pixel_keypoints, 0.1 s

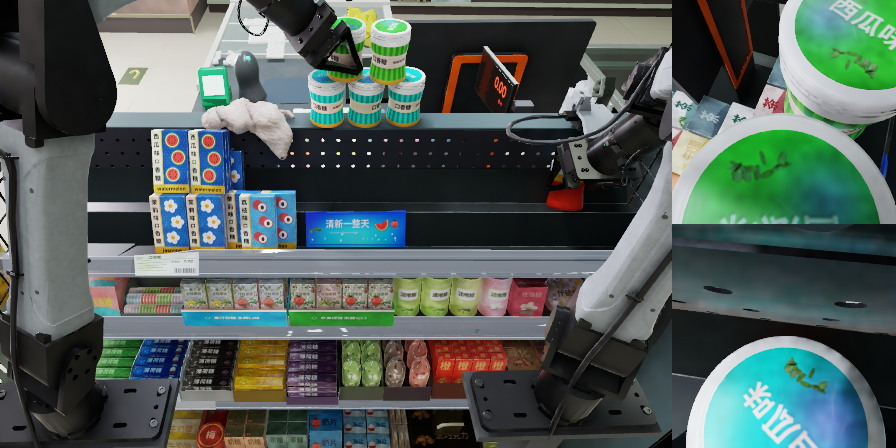R 367 -65 750, -15 33 93, 98 -4 17, 50. L 13 -241 675, 66 32 68, 35 67 -65, 64. Camera 551, 1 -71 -70

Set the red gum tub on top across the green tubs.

R783385500714439502745438498 L447165495520267493498227498
